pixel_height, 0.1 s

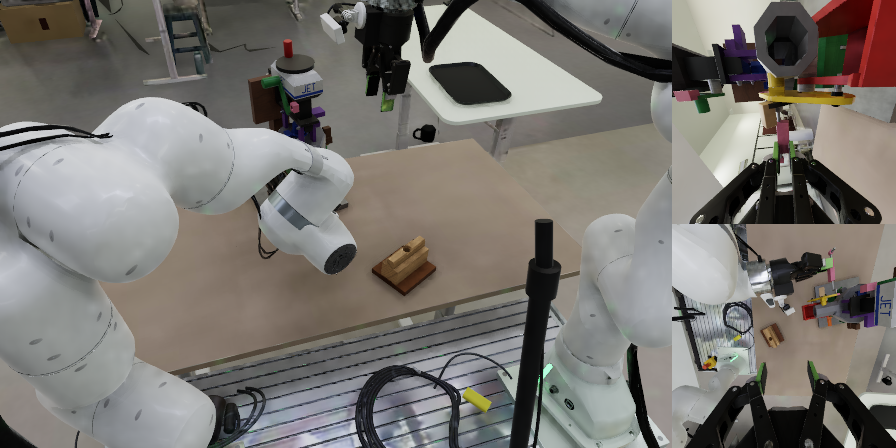R 81 428 834, -8 100 -5, -34 2 94, 67. L -157 620 879, -49 8 87, 3 100 -7, 18. Camera 834, 0 66 75, 100 0 0

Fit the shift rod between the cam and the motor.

R379100406500500500501 L266170213500500500482
